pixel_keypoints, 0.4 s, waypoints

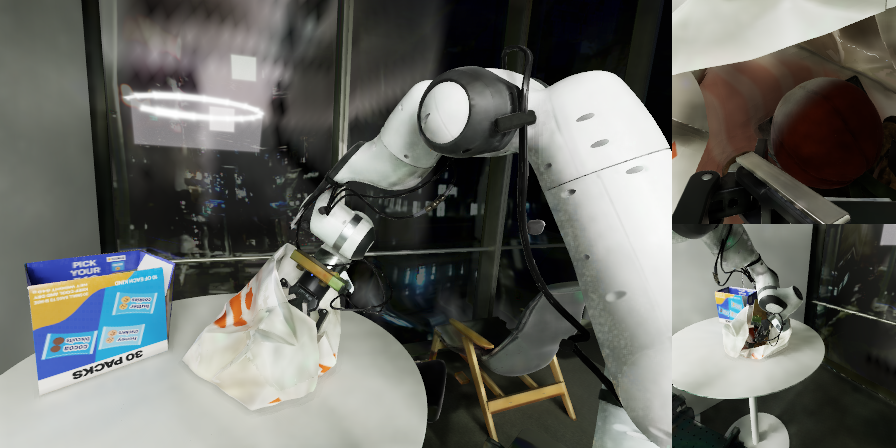R -133 251 757, -59 77 -26, -80 -51 30, 87. Camera 452, 5 -99 -15

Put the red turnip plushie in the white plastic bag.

R514544456507632497465592429
